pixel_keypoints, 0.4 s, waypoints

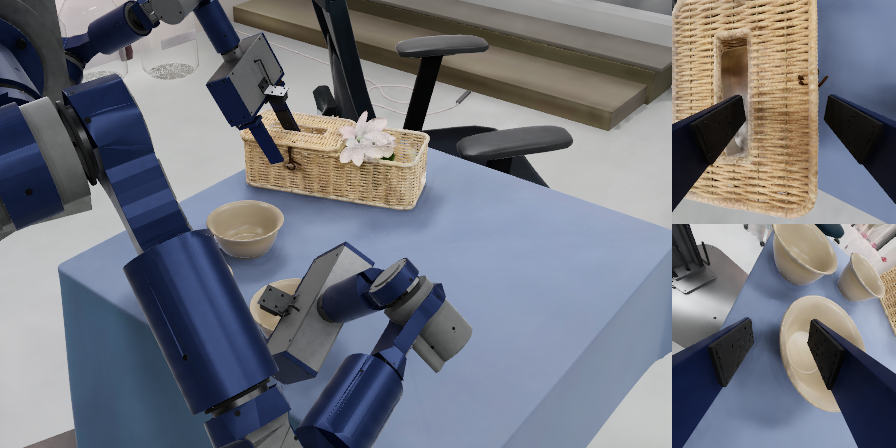R -82 137 1037, -45 27 85, 43 -77 47, 52. L -92 -142 1410, 43 76 49, -30 63 -72, 77. Camera 715, 0 -85 -53

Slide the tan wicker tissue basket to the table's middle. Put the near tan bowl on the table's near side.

R476641511424698511448633508 L419302505442411506460367503
